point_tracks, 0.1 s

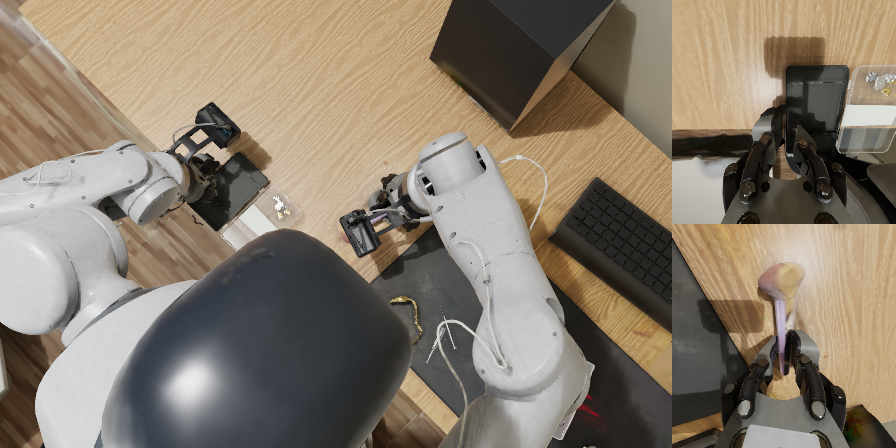R 81 -22 1276, -34 20 92, -46 -89 2, 18. L -211 -77 1281, 25 -9 96, 71 69 -12, 1. Camera 1275, 0 -17 -99
0: (416.5, 193.9, 1.166)
1: (389.9, 220.7, 1.276)
2: (379.5, 200.6, 1.276)
10: (177.3, 180.1, 1.165)
11: (214.0, 181.8, 1.280)
12: (205.3, 173.3, 1.282)

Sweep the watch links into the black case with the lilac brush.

0: (415.8, 194.9, 1.170)
1: (386.9, 217.0, 1.280)
2: (381.4, 206.3, 1.280)
10: (199.0, 159.4, 1.173)
11: (233.7, 162.6, 1.287)
12: (225.3, 154.5, 1.289)
